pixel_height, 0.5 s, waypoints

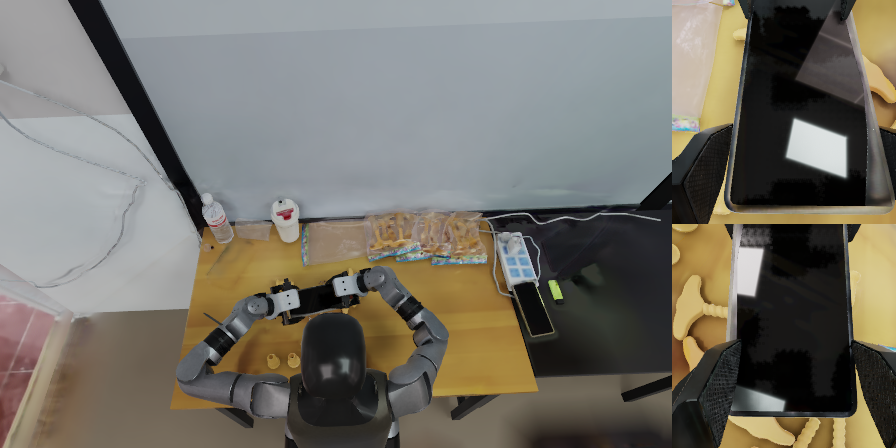R -39 1030 463, -80 60 0, -22 -29 93, 61. L -126 1028 438, 64 67 37, 23 29 -93, 76. Camera 1152, -2 82 57, 100 2 0

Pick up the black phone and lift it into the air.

R331296125500499500521 L300303124500500499484
